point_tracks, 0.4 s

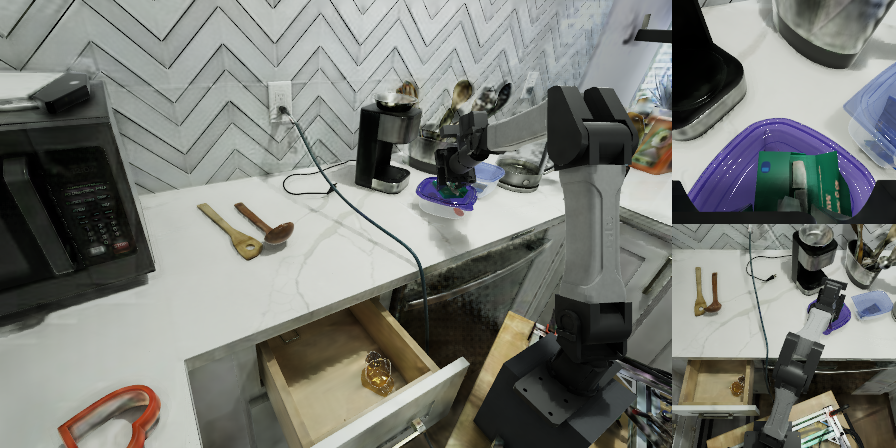R 329 -106 958, -8 14 99, 99 -7 9, 51. Camera 474, 5 -84 -53
0: (466.9, 176.4, 0.839)
1: (435.8, 188.9, 0.955)
2: (459.1, 187.4, 0.961)

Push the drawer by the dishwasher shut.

0: (474.7, 147.8, 0.777)
1: (439.4, 157.0, 0.893)
2: (464.7, 155.5, 0.900)
